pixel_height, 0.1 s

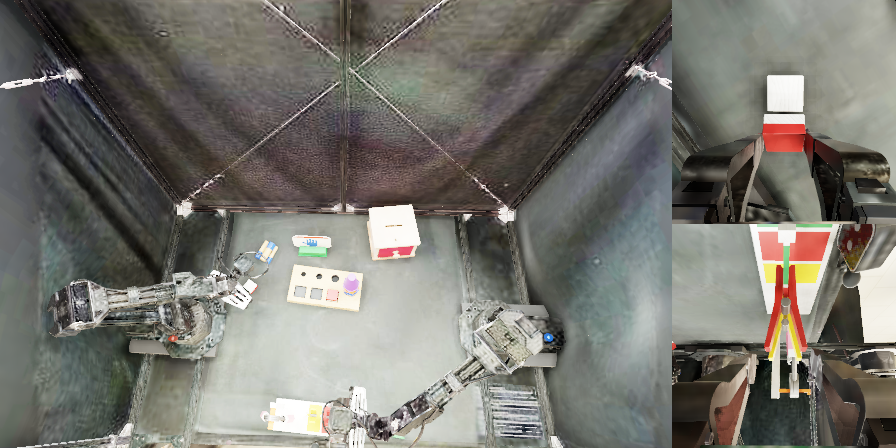R -26 1105 -15, -75 65 8, -9 1 -100, 46. L -324 1193 342, 11 97 22, 82 3 -57, 33. Camera 1239, -1 90 44, 100 1 0

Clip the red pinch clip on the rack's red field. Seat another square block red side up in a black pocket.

R340421158499497492501 L241290076495489496467
